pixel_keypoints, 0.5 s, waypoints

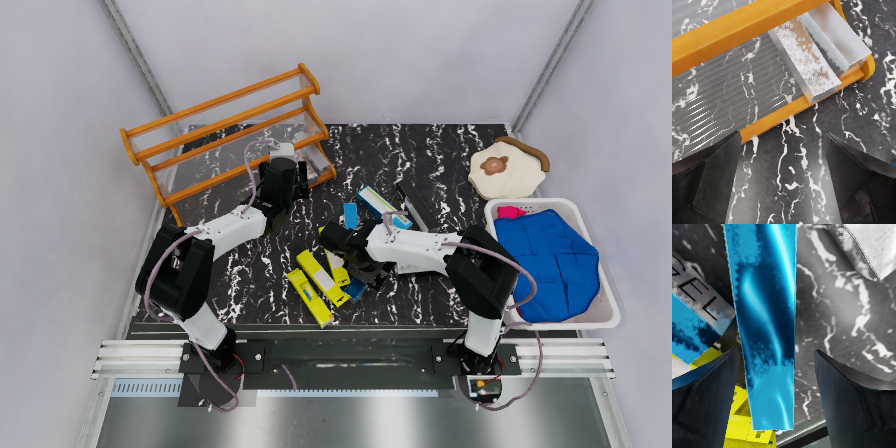R 78 135 964, 23 21 95, 80 51 -31, 61. L -130 -116 1010, 1 -55 83, 100 -1 -2, 68. Camera 941, -2 -51 -86

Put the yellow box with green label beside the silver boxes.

R521576522518570518541592521 L448470500470437500435437500
